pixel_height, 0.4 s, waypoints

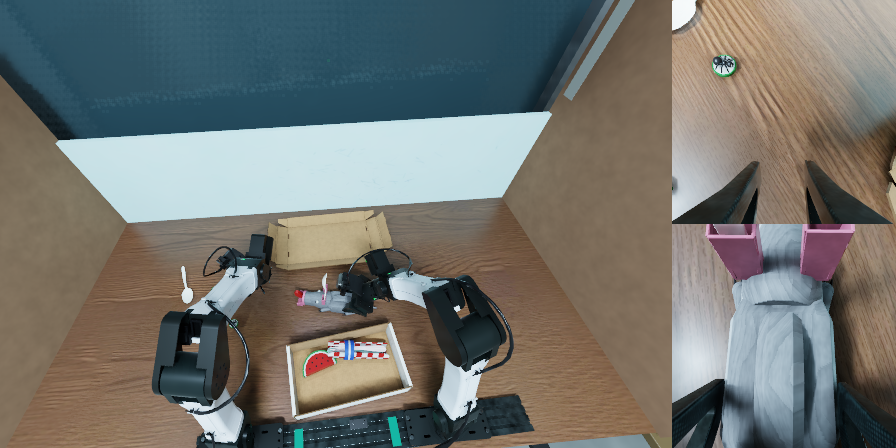R 19 837 388, -64 76 10, 17 2 98, 62. L -299 766 434, -48 79 39, 51 -10 85, 26. Camera 872, -2 76 65, 100 2 0

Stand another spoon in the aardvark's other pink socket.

R347301035500500500459 L197274091501547520501
